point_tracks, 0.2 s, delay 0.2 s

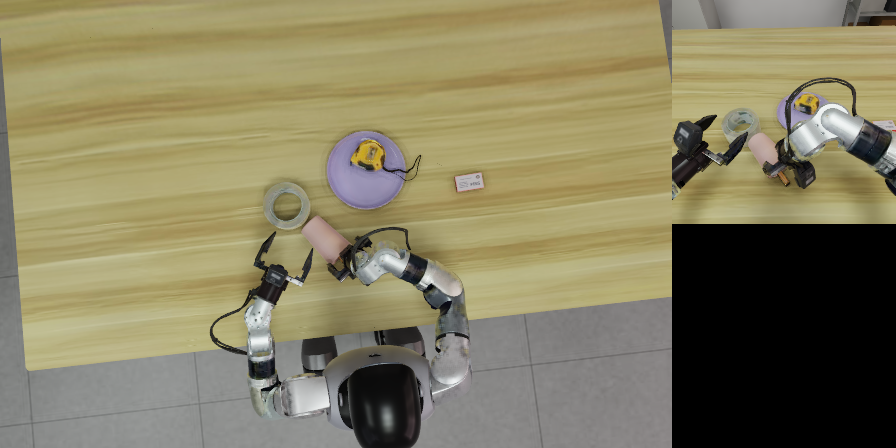R 20 69 1336, -28 -14 95, 72 -68 11, 83. L -97 46 1238, 41 -89 18, -91 -42 0, 84. Camera 1412, 0 -7 -100
0: (360.5, 263.4, 1.222)
1: (328.7, 268.0, 1.330)
2: (359.8, 238.2, 1.342)
10: (268.6, 294.6, 1.217)
11: (270.5, 234.9, 1.238)
12: (313.5, 254.5, 1.238)

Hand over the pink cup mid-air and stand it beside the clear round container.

0: (356.9, 260.5, 1.250)
1: (325.9, 265.2, 1.359)
2: (356.9, 235.9, 1.370)
10: (268.7, 294.6, 1.216)
11: (270.6, 234.8, 1.238)
12: (313.6, 254.5, 1.238)
